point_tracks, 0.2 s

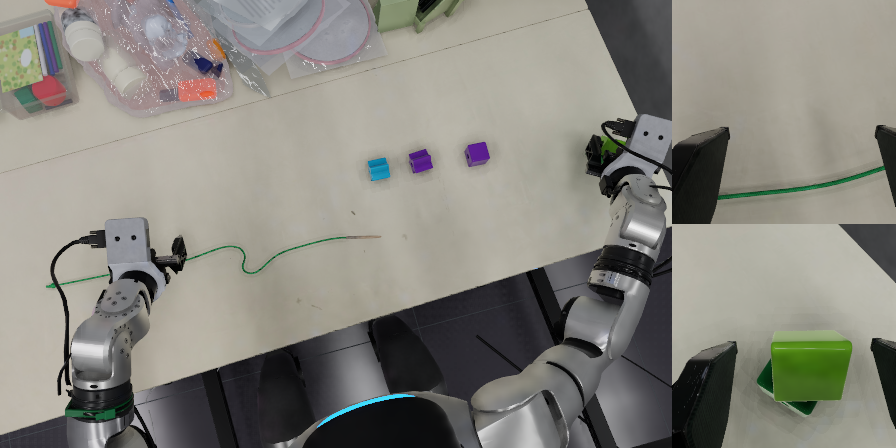R 431 -123 855, 22 -61 77, 96 27 -5, 57. L -259 26 794, -5 -51 86, 100 -7 1, 62. Camera 857, 0 -22 -97
0: (628.5, 187.7, 0.763)
1: (589.1, 138.2, 0.857)
2: (638.3, 151.3, 0.852)
10: (134.5, 293.8, 0.691)
11: (185.0, 240.2, 0.795)
12: (127.9, 244.4, 0.794)

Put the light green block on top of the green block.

0: (626.4, 187.5, 0.765)
1: (586.8, 138.6, 0.859)
2: (636.2, 151.5, 0.855)
10: (134.3, 293.7, 0.691)
11: (185.1, 240.1, 0.795)
12: (127.3, 244.4, 0.794)
